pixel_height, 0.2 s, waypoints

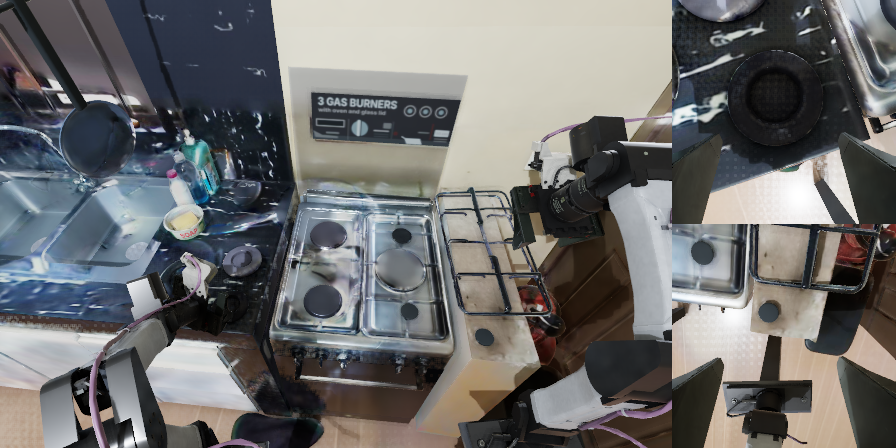R 373 515 418, -3 90 43, 100 1 6, 87. L -321 749 416, 33 60 73, 91 1 -41, 87. Camera 821, -2 74 68, 100 3 0

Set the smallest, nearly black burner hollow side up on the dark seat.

L216307071502502498500
